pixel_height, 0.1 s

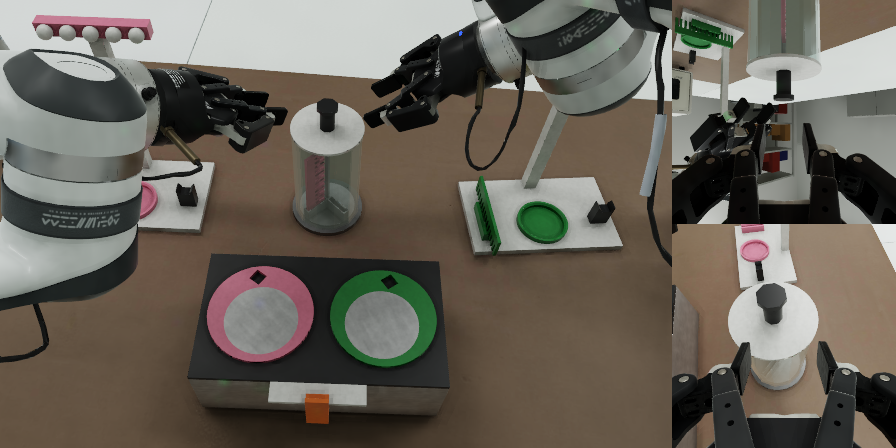R 60 510 569, -75 64 16, 21 0 98, 56. L -75 466 512, 66 50 56, -65 0 76, 35. Camera 733, 1 81 59, 100 -1 0

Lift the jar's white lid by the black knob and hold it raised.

R360101233502496508499 L268108267500500500499
